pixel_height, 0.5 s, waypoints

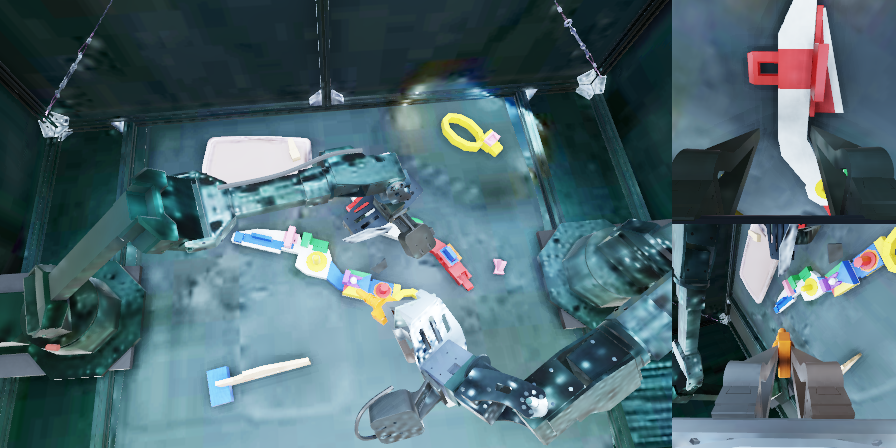R 66 558 100, -56 63 54, 38 77 -51, 10. L 74 773 312, -1 100 -1, 81 1 58, 46. Camera 795, -1 93 37, 100 1 0

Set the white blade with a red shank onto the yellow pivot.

R390312237500500500490 L377219019502500498501
